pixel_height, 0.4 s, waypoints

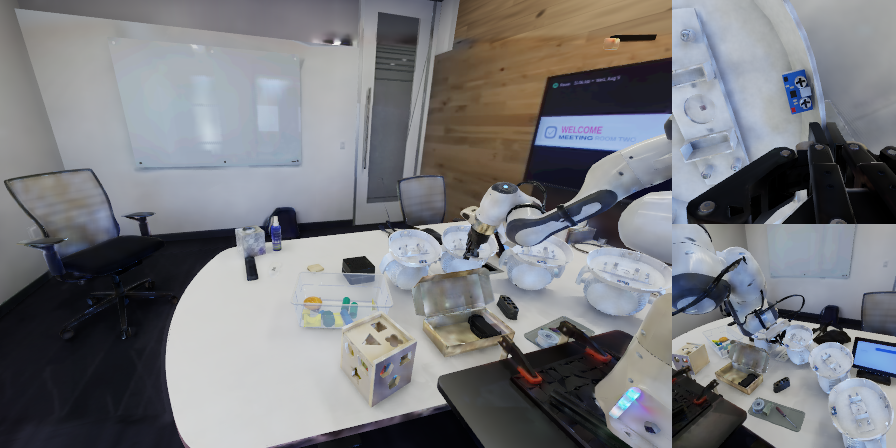R 541 482 978, 2 91 42, -28 41 -87, 6. Camera 655, 1 35 94, 100 -3 0

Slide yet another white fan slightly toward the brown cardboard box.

R469257176499499499494
